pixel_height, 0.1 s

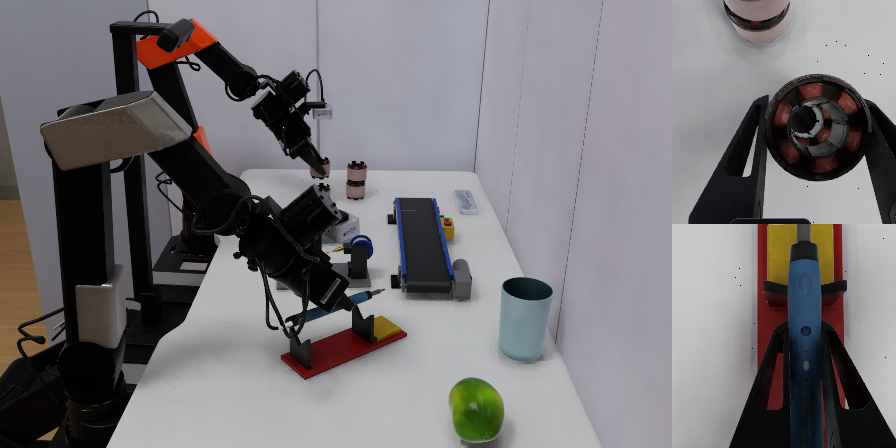R 13 499 868, 57 71 41, 59 0 -81, 15. L -32 488 1452, 64 77 3, 4 0 -100, 43. Camera 573, 0 40 92, 100 0 0

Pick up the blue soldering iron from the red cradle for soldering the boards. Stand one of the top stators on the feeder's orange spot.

R347301078500500498485 L322168085500500500489
